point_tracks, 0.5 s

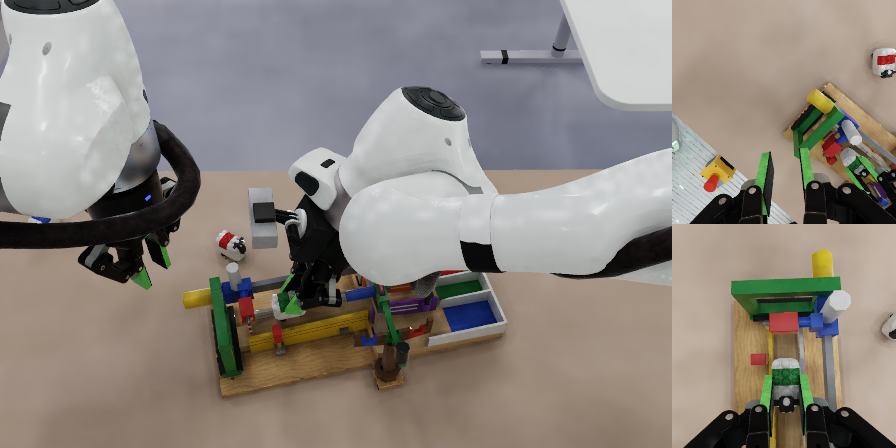R -55 97 860, -44 63 63, -22 -76 61, 26. L -213 49 744, -1 62 78, 53 -66 53, 29. Camera 836, 0 -62 -79
0: (334.4, 241.0, 0.784)
1: (297.4, 311.5, 0.846)
2: (291.4, 282.9, 0.874)
10: (125.2, 198.8, 0.650)
11: (164.6, 252.4, 0.757)
12: (135.5, 282.1, 0.731)

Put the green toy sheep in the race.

0: (332.7, 240.7, 0.784)
1: (294.2, 303.0, 0.854)
2: (291.5, 290.4, 0.866)
10: (125.8, 200.0, 0.652)
11: (165.2, 253.4, 0.759)
12: (136.0, 283.1, 0.733)
